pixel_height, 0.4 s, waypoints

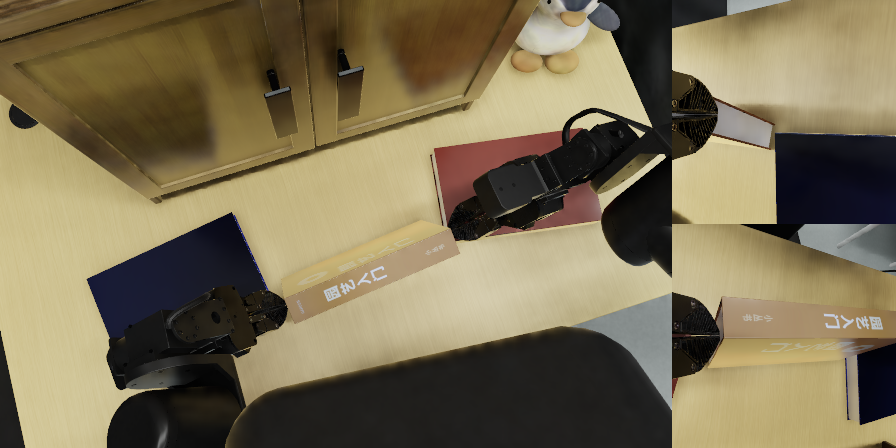R 176 829 147, -48 85 -21, -39 1 92, 0. L -85 829 32, 42 89 18, -41 1 91, 0. Camera 969, 0 98 18, 100 0 0

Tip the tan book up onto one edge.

R449216141499499503500 L271293141501500499500
